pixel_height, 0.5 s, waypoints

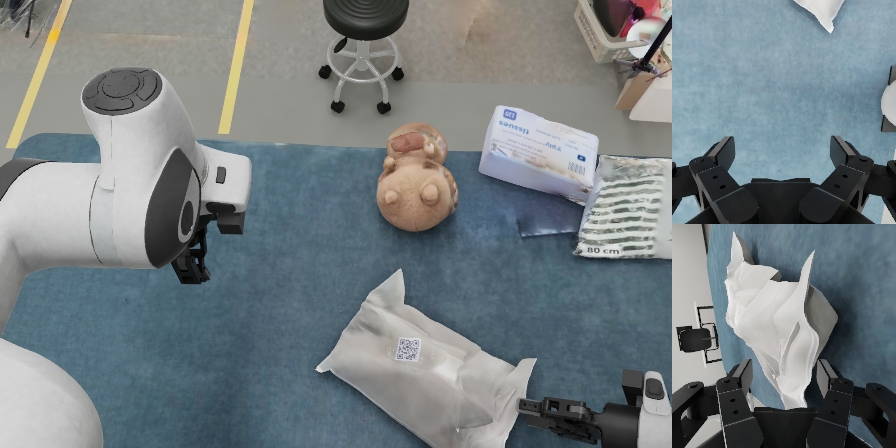R 309 933 126, -83 50 26, 47 87 -18, 57. L -181 716 320, 2 100 -1, -3 -1 -100, 85. Camera 1009, 0 90 44, 100 0 0

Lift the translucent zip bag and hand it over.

R502422046495495496456 L214255271480476477500
